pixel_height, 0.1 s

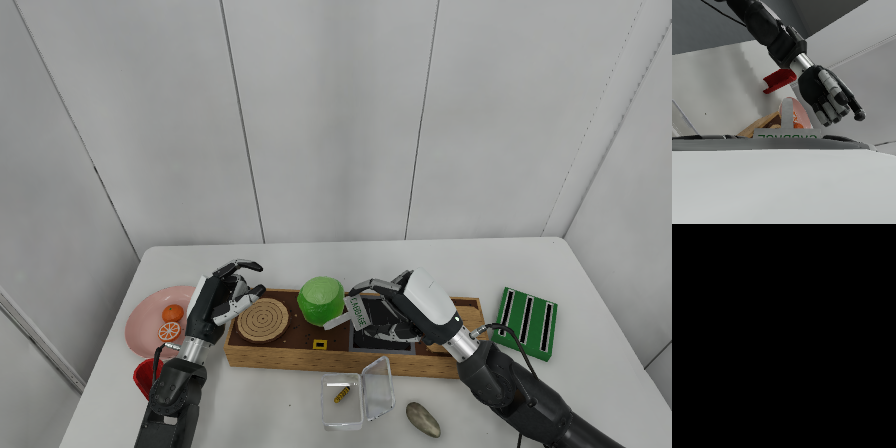R 41 589 416, -93 36 -10, -37 -80 48, 61, tips -63 112 176, -56 195 166, -41 122 106, -58 127 97, -85 124 93. L -143 567 474, 94 -31 14, -24 -29 93, 27, tips -5 129 185, -6 176 180, 5 124 115, 24 129 113, 45 130 116. Camera 834, -1 68 74, 100 1 0

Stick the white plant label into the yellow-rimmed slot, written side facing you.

R355311240509498481454t500500500 L259279267500500500507t500500500i500500500
